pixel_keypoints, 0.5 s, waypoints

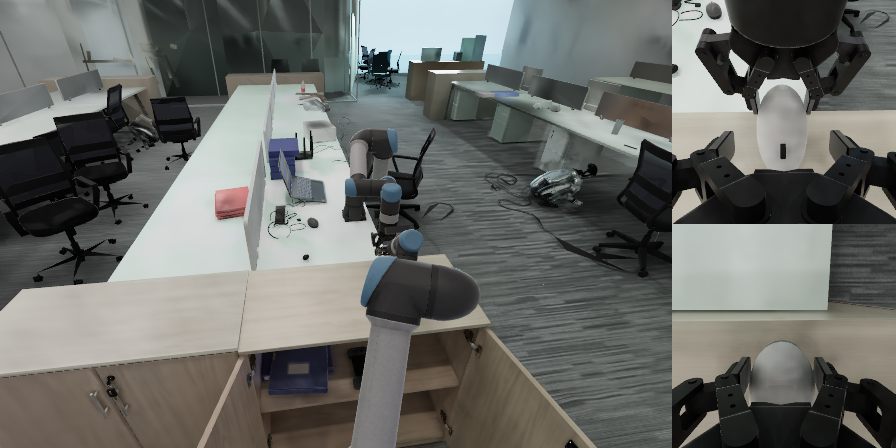R 214 113 1444, -1 85 53, 99 -6 11, 56. L 222 118 1369, -9 23 97, 99 -7 11, 85. Camera 1342, 0 -85 -53

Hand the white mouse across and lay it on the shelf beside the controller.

R552504500545540501554538498 L559538537562544534540546535
